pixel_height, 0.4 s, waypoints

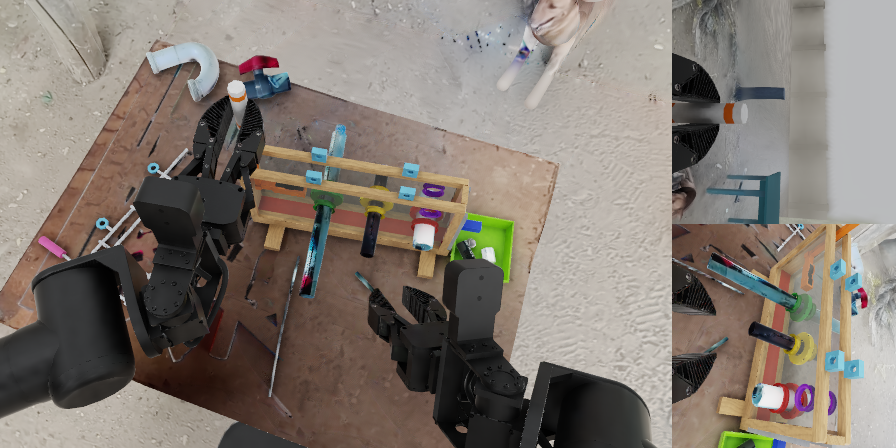R 73 702 195, -28 70 66, 96 24 15, 33. L -113 548 376, 18 4 98, 98 1 -18, 18. Camera 845, 0 92 39, 100 0 0

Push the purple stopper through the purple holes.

R415344099512489489501 L224059391501500500482
